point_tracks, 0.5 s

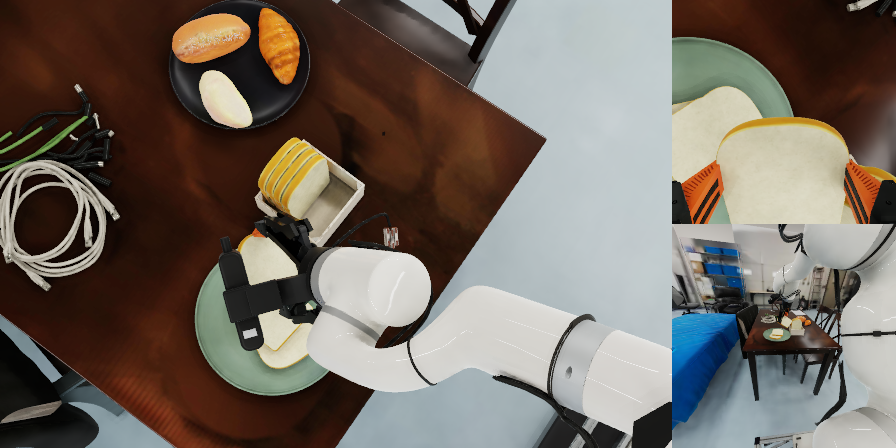R -105 62 1309, -46 -4 89, -25 -95 -17, 97. Camera 1429, 0 -25 -97
0: (300.9, 270.6, 1.203)
1: (277.6, 299.6, 1.319)
2: (257.5, 228.0, 1.299)

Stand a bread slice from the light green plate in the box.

0: (329.7, 255.5, 1.205)
1: (278.9, 274.3, 1.307)
2: (283.3, 201.0, 1.285)
